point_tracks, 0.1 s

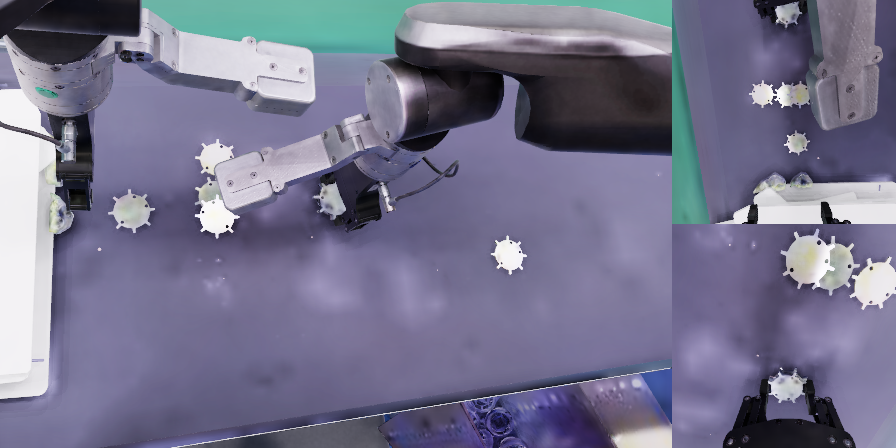R 3 -29 738, -27 25 93, -31 -94 16, 40. L -209 -61 575, -27 25 93, 7 97 -24, 69. Camera 697, 28 -25 -93
0: (375.9, 157.4, 0.626)
1: (347.7, 222.9, 0.733)
2: (330.1, 170.0, 0.743)
10: (69.2, 86.5, 0.463)
11: (80.6, 201.8, 0.564)
12: (82.0, 98.7, 0.585)

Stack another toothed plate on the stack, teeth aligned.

0: (374.8, 156.4, 0.626)
1: (345.9, 219.4, 0.733)
2: (329.8, 171.0, 0.742)
10: (69.0, 86.4, 0.463)
11: (80.5, 201.6, 0.564)
12: (81.8, 98.5, 0.585)
